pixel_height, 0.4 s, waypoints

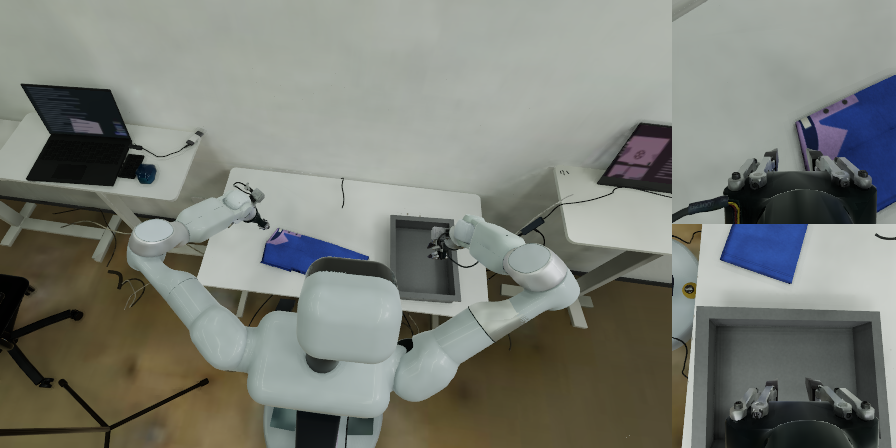R 378 1264 561, -18 96 19, 11 -17 98, 34. L -264 1372 726, 18 95 23, 74 2 -67, 35. Camera 1466, 2 88 47, 100 -2 0

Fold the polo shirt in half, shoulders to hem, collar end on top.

R429252202500500500501 L265226084495491500501
